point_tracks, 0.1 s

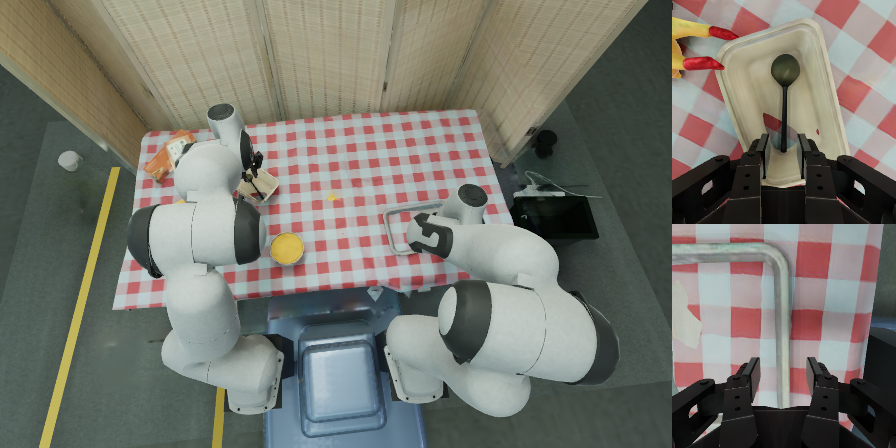R 323 54 1100, 0 37 93, 16 91 -37, 40. L -299 -168 1179, 0 38 93, 80 -56 23, 24. Camera 1141, 0 -38 -93
0: (446.5, 227.2, 0.989)
1: (433.1, 232.1, 1.111)
2: (438.1, 249.4, 1.089)
10: (241.2, 156.4, 1.068)
11: (255.5, 172.4, 1.184)
12: (244.7, 179.1, 1.174)

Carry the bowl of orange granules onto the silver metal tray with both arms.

0: (443.5, 225.8, 0.992)
1: (429.8, 230.7, 1.114)
2: (435.3, 247.9, 1.092)
10: (241.0, 158.9, 1.064)
11: (256.0, 174.6, 1.180)
12: (245.0, 181.1, 1.171)
